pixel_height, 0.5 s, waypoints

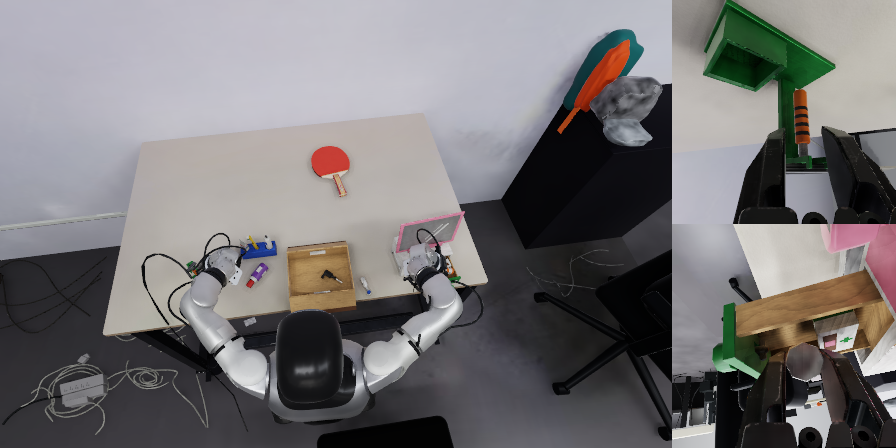R 312 967 451, 57 81 13, -2 -14 99, 22. L -413 977 456, -63 76 16, -26 -1 -97, 23. Camera 1051, -1 84 54, 100 1 0

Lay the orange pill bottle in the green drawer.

R444270082500501502478 L203271074500500500501
